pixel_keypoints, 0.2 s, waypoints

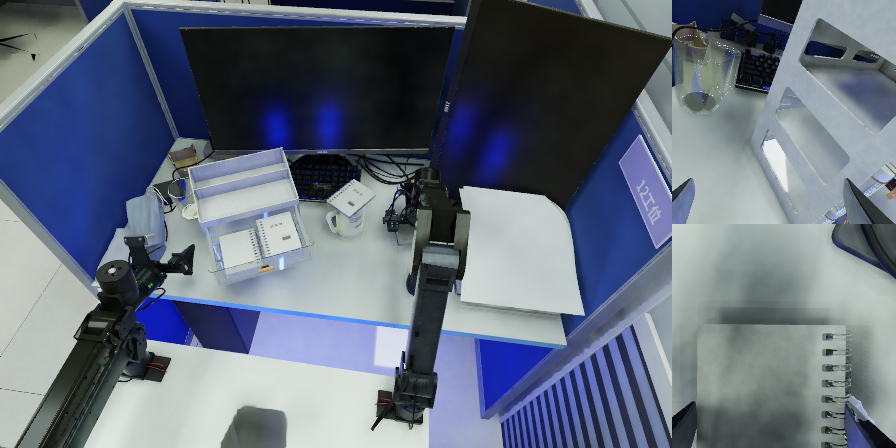R 206 4 1136, -4 27 96, 100 -7 6, 81. L -383 60 978, 32 -59 74, 90 -5 -42, 89. Camera 929, 0 -62 -78

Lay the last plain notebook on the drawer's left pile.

R581480436553501443587496444 L309589500359536500326538500
